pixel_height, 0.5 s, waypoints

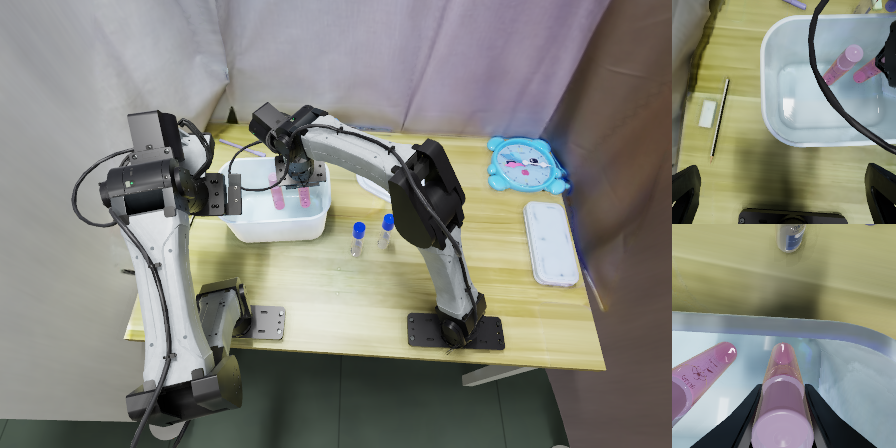R -65 727 493, -2 96 28, 99 -1 13, 25. L -219 581 359, -2 87 50, 100 0 4, 98. Camera 833, 1 88 47, 100 -2 0

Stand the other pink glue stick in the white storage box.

R302179117500502499516 L208197252500499500500
